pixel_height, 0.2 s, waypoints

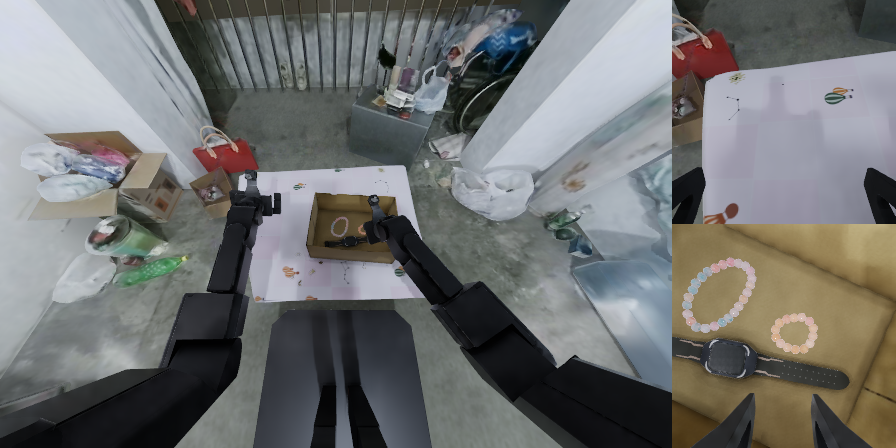R 125 574 306, -16 88 45, 94 0 34, 35. L -252 505 399, -10 53 84, 99 14 3, 99. Base. Camera 688, 0 87 50, 100 0 0

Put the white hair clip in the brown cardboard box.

R381236144502509502499 L262196182500500500499 B500500500
